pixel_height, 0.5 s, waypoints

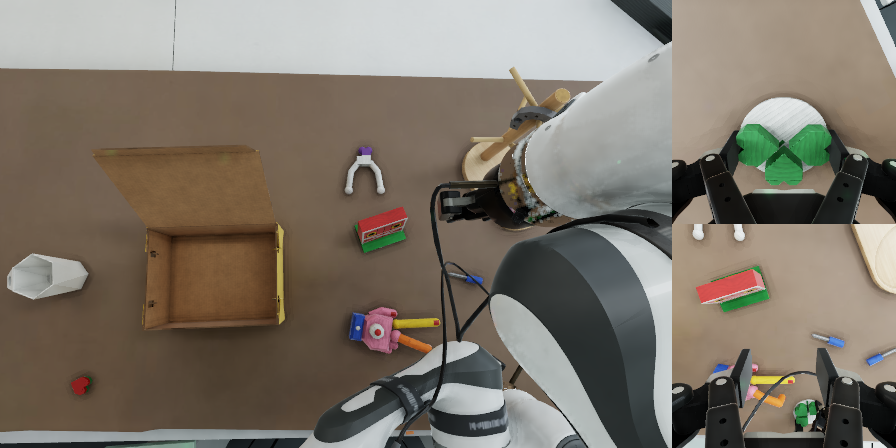R 202 480 90, -1 100 0, 100 1 4, 50. L 273 746 -207, -1 100 0, -58 0 -81, 76. Camera 751, 2 99 15, 100 -2 0

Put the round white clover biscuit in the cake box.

R469214272500500500501 L456390061500484500460
